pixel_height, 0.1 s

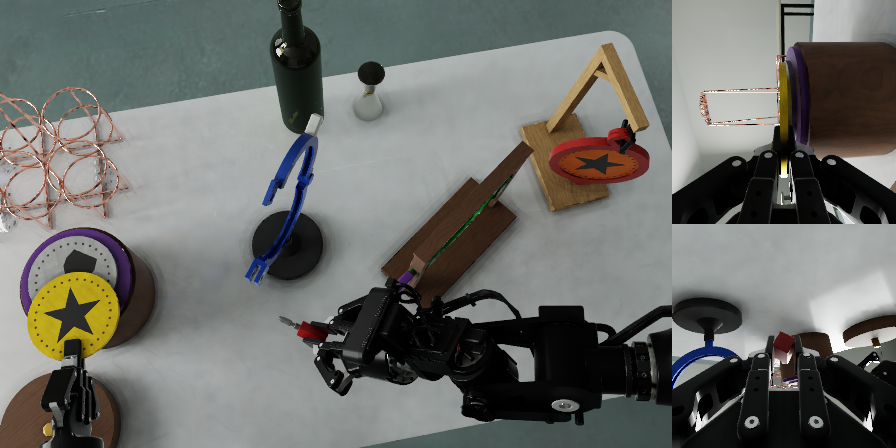R -26 898 121, -68 70 22, -42 -12 -90, 21. L -341 877 100, -13 11 99, 1 99 -11, 7. Camera 1011, 0 96 30, 100 0 0

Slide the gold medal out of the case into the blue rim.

R317335113500500500479 L072352146501500500493
